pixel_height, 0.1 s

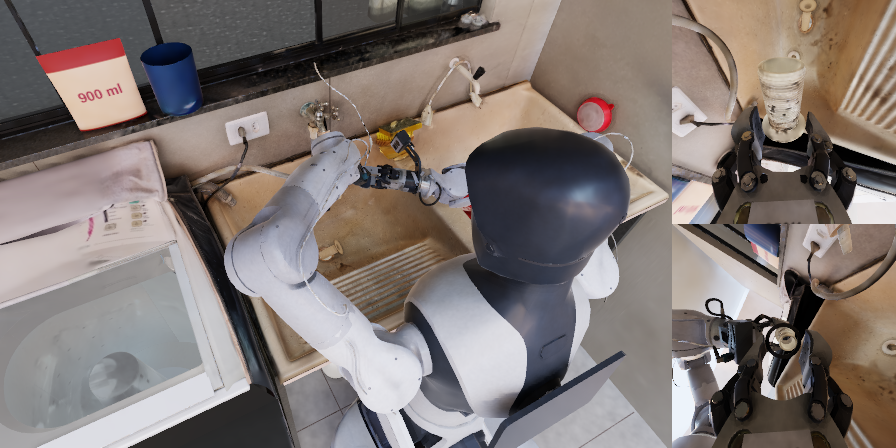R 66 816 816, -99 -16 7, -11 88 47, 47. L -54 843 747, -21 90 37, 37 42 -83, 60. Camera 1261, 0 78 62, 100 0 0

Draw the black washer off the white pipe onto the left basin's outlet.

R374153479512500491489 L314200418500500500459
